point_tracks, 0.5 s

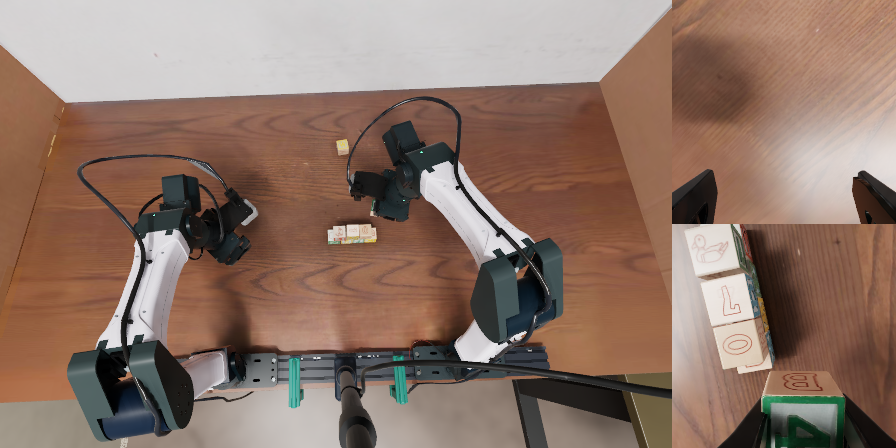R 99 -38 803, -29 27 92, 17 -93 33, 29. L -223 31 788, 26 8 96, 73 63 -26, 65. Camera 864, -1 -33 -94
0: (403.5, 188.4, 0.693)
1: (377.8, 217.3, 0.795)
2: (380.6, 197.9, 0.811)
10: (203.9, 234.9, 0.672)
11: (249.9, 250.0, 0.777)
12: (224.9, 225.9, 0.799)

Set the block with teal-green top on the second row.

0: (391.6, 200.9, 0.679)
1: (367.3, 229.0, 0.780)
2: (366.4, 212.9, 0.792)
10: (197.8, 238.9, 0.668)
11: (244.1, 253.3, 0.774)
12: (218.4, 228.4, 0.794)
